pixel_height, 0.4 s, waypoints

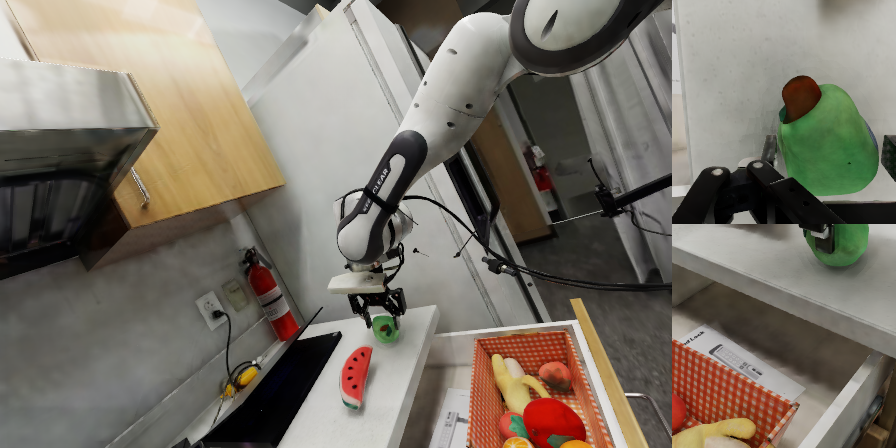R -28 334 674, -17 98 11, -84 -20 50, 70. Camera 565, -3 7 100, 90 44 0

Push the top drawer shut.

R382325232501501503514
